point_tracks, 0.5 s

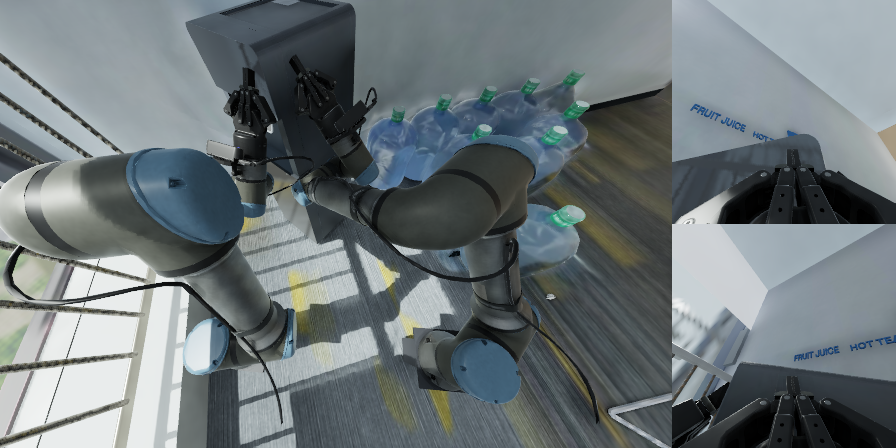R -87 -347 419, -57 -67 -48, 67 -71 21, 0. L -183 -311 406, 18 -86 -47, 92 31 -22, 0. Camera 1061, -4 -48 -87
0: (328.2, 115.8, 0.477)
1: (292.5, 66.3, 0.417)
2: (299.1, 61.3, 0.421)
10: (250.4, 137.2, 0.462)
11: (252.9, 76.5, 0.404)
12: (244.9, 75.1, 0.408)

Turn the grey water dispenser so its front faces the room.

0: (339.4, 110.3, 0.478)
1: (304.9, 61.3, 0.423)
2: (310.8, 57.1, 0.429)
10: (262.6, 132.5, 0.458)
11: (268.2, 71.3, 0.405)
12: (260.2, 70.0, 0.409)
